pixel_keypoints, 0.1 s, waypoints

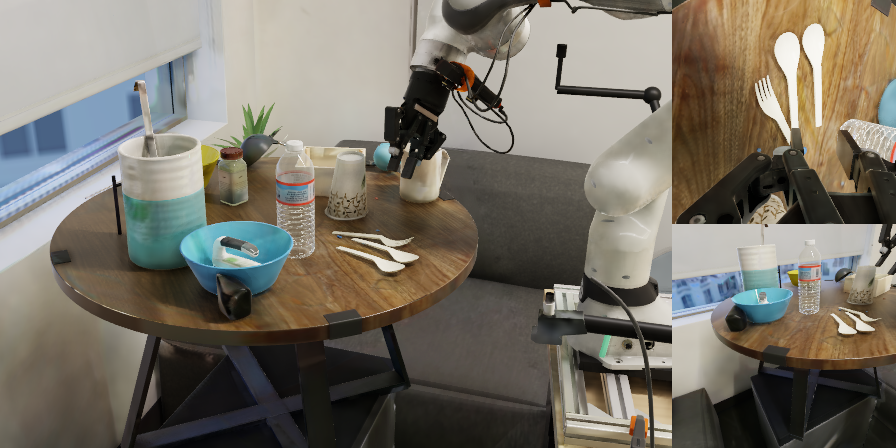R 112 -95 1382, -33 94 -6, -72 -29 -64, 34. Camera 590, 0 -92 -39

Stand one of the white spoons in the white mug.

R578360448565460483541457478
